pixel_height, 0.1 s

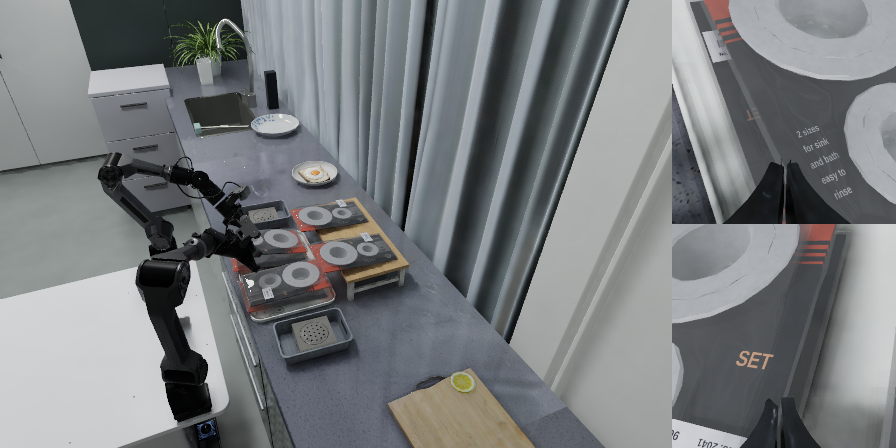R -242 884 1063, 48 67 57, 59 23 -77, 0. L -293 892 1202, 66 72 -21, -2 -27 -96, 0. Camera 977, 0 59 81, 100 0 0

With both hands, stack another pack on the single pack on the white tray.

R266262058493501495500 L252235049500498506500
